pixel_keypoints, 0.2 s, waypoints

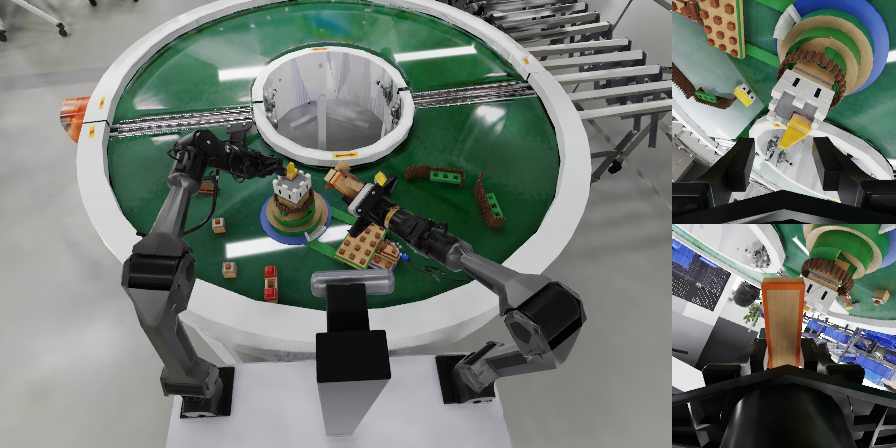R 42 -73 873, -61 -45 65, -60 80 0, 31. L -159 -125 905, 49 11 86, -87 -1 50, 51. Camera 920, 1 -57 -82

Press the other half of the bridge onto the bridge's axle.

R552484492519445491514456491 L396402507418421509444417508
